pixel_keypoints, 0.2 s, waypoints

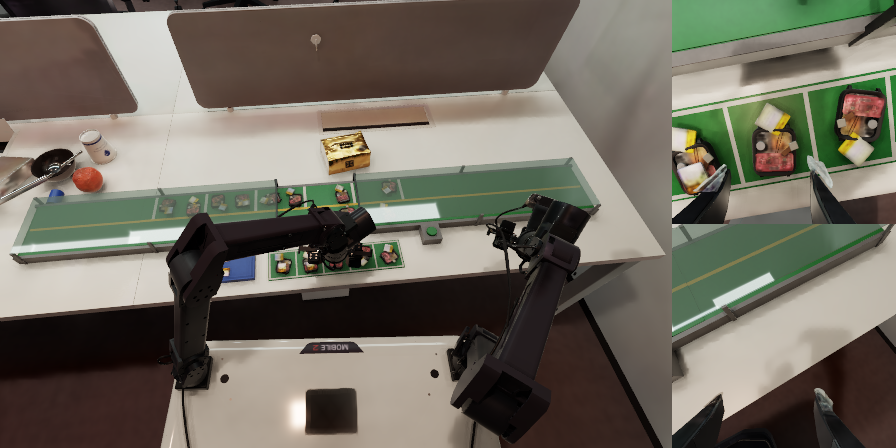R 417 38 809, 26 -7 96, 91 35 -22, 57. L -1 87 917, 2 27 96, 100 8 -4, 55. Camera 866, 1 -54 -84

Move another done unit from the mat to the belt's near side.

R700537500667515501705536499 L500537507516553506484549506
